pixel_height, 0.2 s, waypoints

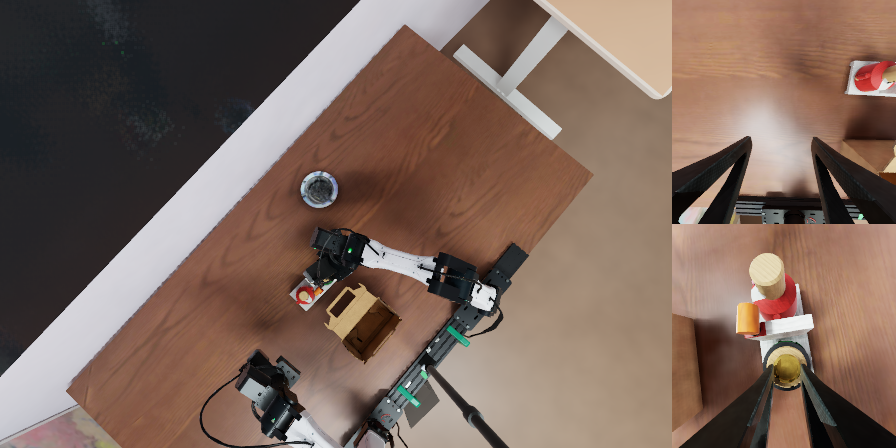R -42 1268 26, -38 85 -35, -61 6 79, 28. L -169 1163 -235, -18 97 16, 67 1 74, 60. Camera 1345, -1 99 13, 100 1 0

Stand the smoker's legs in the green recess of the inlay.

R325273077500500500514 L276372183
